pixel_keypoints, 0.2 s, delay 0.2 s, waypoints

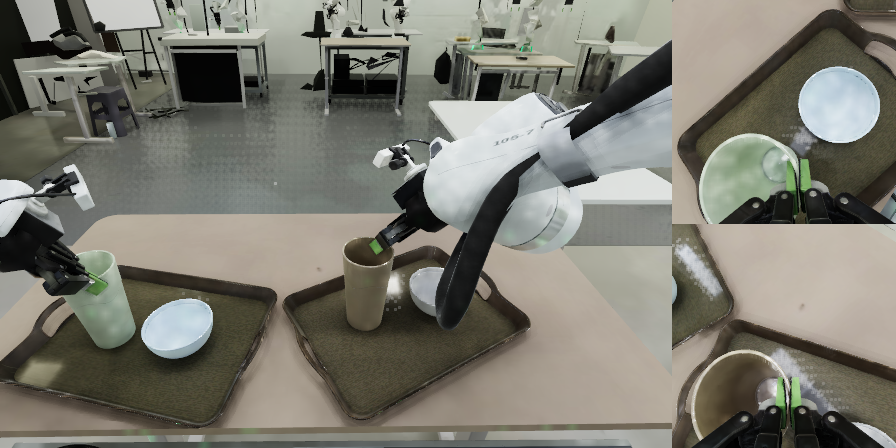R 78 38 665, -50 48 72, 65 -34 68, 7. L -371 94 575, 31 55 77, 64 48 -60, 6. Camera 545, 0 -84 -54

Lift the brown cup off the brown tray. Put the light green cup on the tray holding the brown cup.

R593437452541498461548493455 L166482441250557453247546449
